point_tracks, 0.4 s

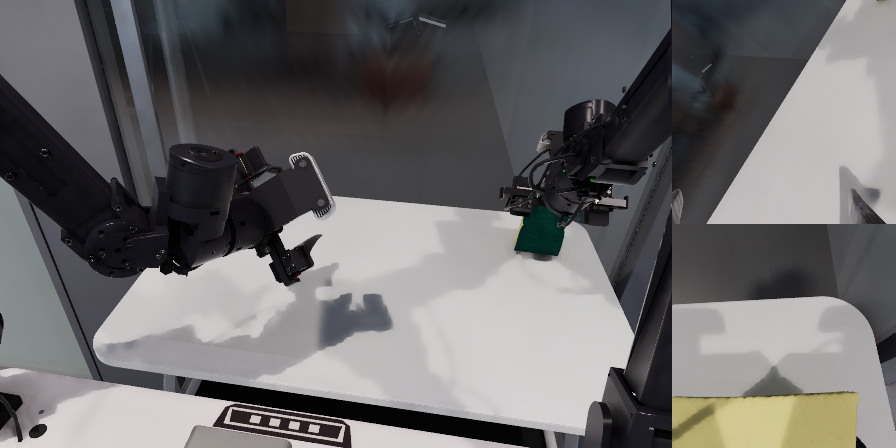R 335 -17 774, 14 24 96, 98 13 -17, 61. L -48 -22 630, 54 -20 82, 44 90 -7, 87. Camera 492, 1 -83 -56
0: (572.8, 189.9, 0.659)
1: (521.2, 209.8, 0.781)
2: (575.4, 216.1, 0.767)
10: (232.4, 225.6, 0.532)
11: (316.7, 244.4, 0.627)
12: (280.9, 170.1, 0.634)

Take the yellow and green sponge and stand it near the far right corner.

0: (571.8, 192.1, 0.662)
1: (534.8, 213.1, 0.781)
2: (561.6, 216.1, 0.774)
10: (232.4, 225.7, 0.532)
11: (316.8, 244.8, 0.627)
12: (280.7, 169.8, 0.634)
